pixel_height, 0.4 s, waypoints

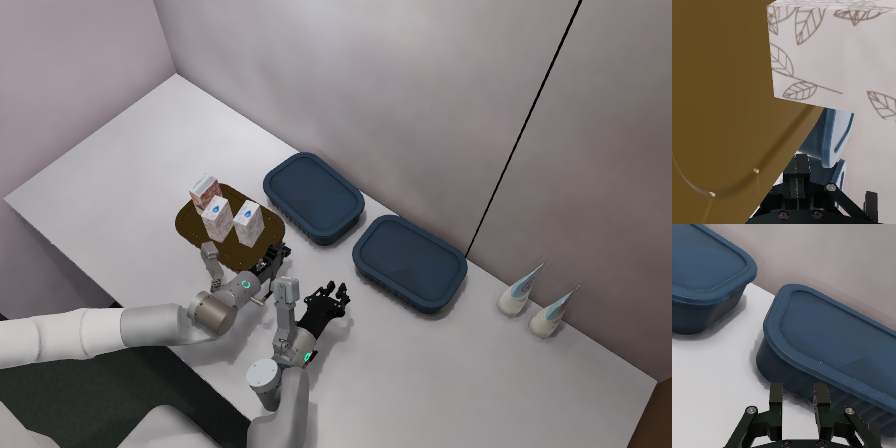R 5 1004 467, 47 21 86, 84 -41 -36, 21. L -113 1056 584, 47 42 77, 21 -91 36, 0. Camera 1120, 0 85 53, 100 0 0

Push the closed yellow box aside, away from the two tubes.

R336288116500500500499 L277246063500500500500
